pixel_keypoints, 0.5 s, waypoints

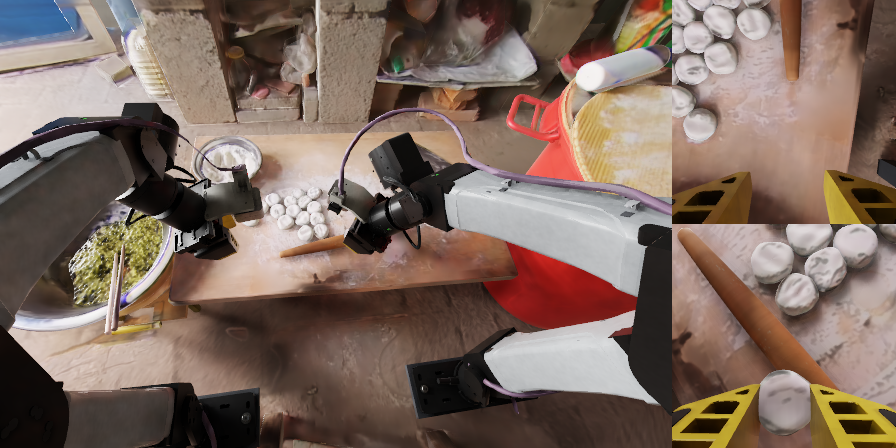R 33 19 597, -50 27 82, 41 -76 50, 23. L -176 17 521, 35 38 86, 27 84 -48, 38. Camera 587, 6 -50 -86

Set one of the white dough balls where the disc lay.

R558538480518548512531532498 L338469500397540498393492502
